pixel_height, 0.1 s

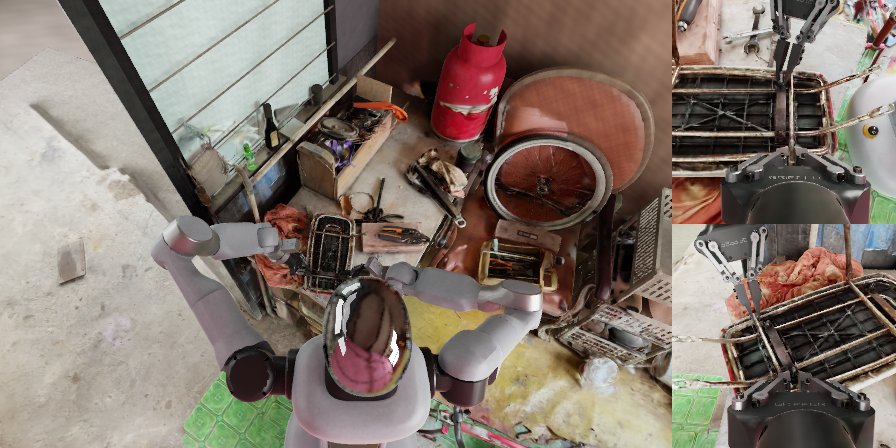R -2 1373 645, -64 67 37, 50 -1 87, 10. L -112 1363 644, 47 88 0, -11 6 -99, 8. Camera 1441, -1 84 53, 100 1 0

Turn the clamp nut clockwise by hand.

R341275068499513500490 L311274079500500500492
